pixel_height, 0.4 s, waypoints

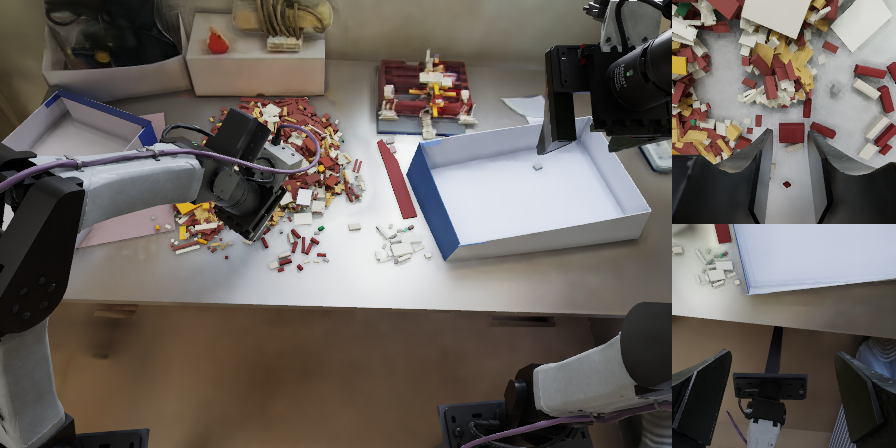R 314 416 381, -5 89 46, 100 1 9, 87. L -108 708 423, 27 90 33, 77 0 -64, 28. Camera 730, 4 85 52, 100 -5 0

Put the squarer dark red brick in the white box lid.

R580141314 L251231017499500501501
